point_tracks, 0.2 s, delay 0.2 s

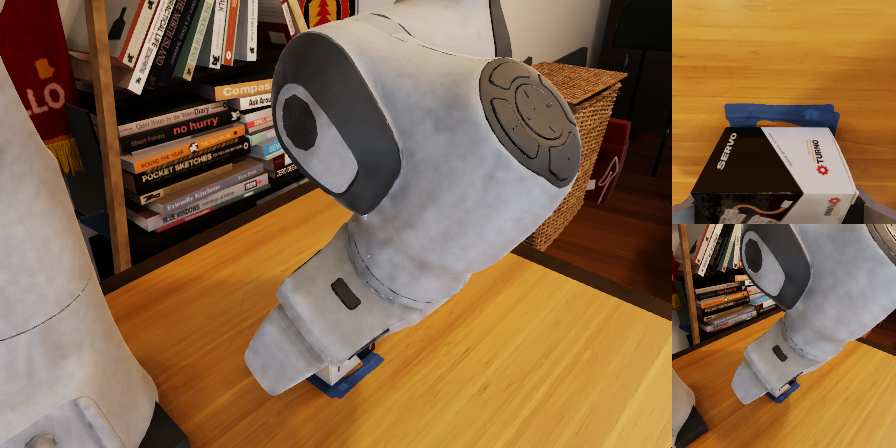R -5 94 479, -36 52 77, -69 41 -60, 57. Camera 374, -3 -84 -54
0: (389.0, 267.1, 0.387)
1: (358.6, 306.5, 0.503)
2: (299.1, 351.6, 0.456)

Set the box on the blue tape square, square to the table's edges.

0: (390.9, 272.7, 0.387)
1: (358.5, 312.5, 0.502)
2: (302.5, 355.2, 0.458)
